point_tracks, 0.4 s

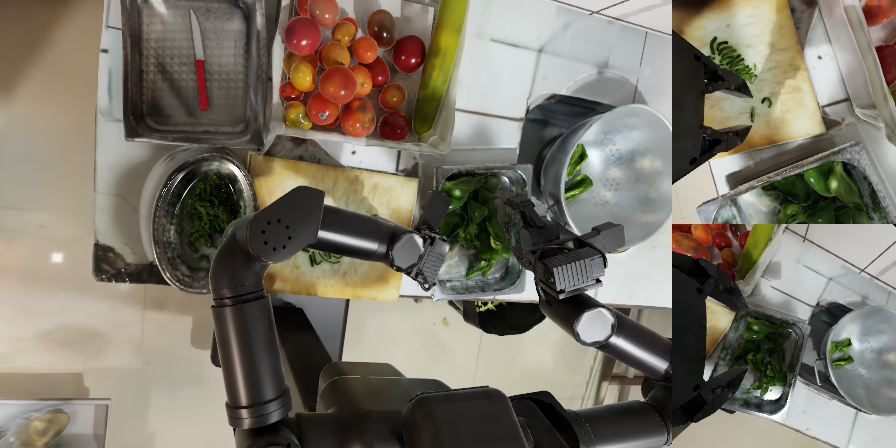R 383 -4 994, -9 -31 95, 27 91 32, 103. L 113 31 1081, -25 -13 96, 87 41 28, 53. Camera 1195, 25 11 -96
0: (536.8, 240.9, 0.880)
1: (504.7, 196.6, 0.974)
2: (512.8, 247.1, 1.014)
10: (402.3, 245.4, 0.966)
11: (395.7, 242.9, 1.091)
12: (370.1, 230.8, 1.071)

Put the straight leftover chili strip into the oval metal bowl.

0: (536.9, 240.8, 0.880)
1: (504.8, 196.5, 0.974)
2: (512.8, 247.2, 1.014)
10: (403.9, 248.1, 0.970)
11: (396.6, 245.5, 1.095)
12: (371.6, 233.6, 1.075)
